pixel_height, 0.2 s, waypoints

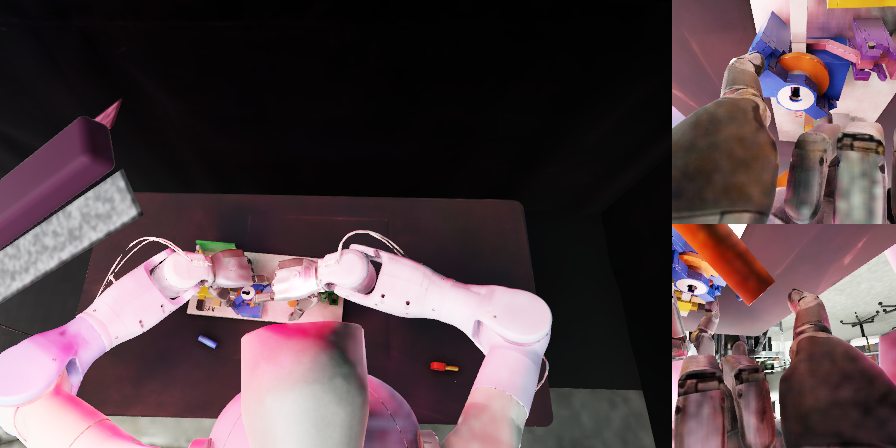R -137 1046 263, -40 91 -12, 87 34 -35, 67, tips -60 -50 201, -58 -130 203, -28 -74 101, -8 -76 93, 11 -84 84. L -230 1123 323, 0 100 0, 79 0 61, 78, tips -59 51 197, -59 144 197, -28 79 96, -7 80 91, 12 87 82. Camera 1201, 0 91 41, 100 0 0

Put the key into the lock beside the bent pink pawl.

R294313164492501491498t500499500i500501500r500500500 L244289082500500500502t500500500i500499500r500500500
